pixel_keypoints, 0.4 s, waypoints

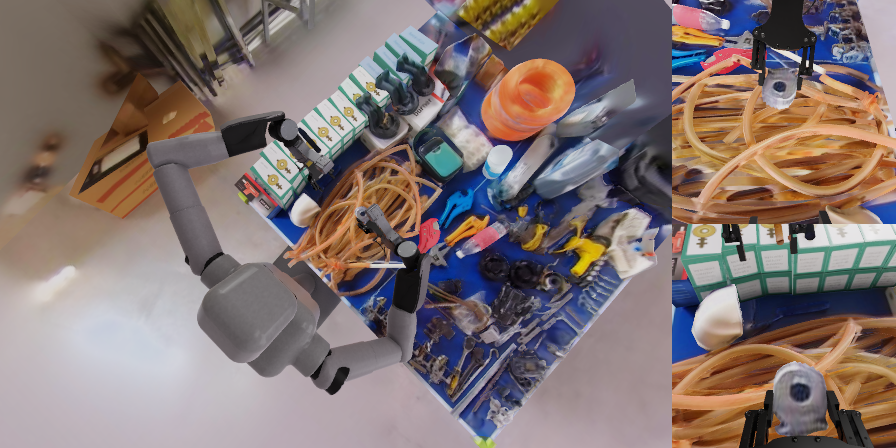R 110 -28 1003, -44 -47 76, 79 -60 9, 49. L -37 -157 1002, 47 50 72, -66 74 -9, 59. Camera 1217, 0 -13 -99

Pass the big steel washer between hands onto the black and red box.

R532493504510480504515473500 L481425494493471480509444482
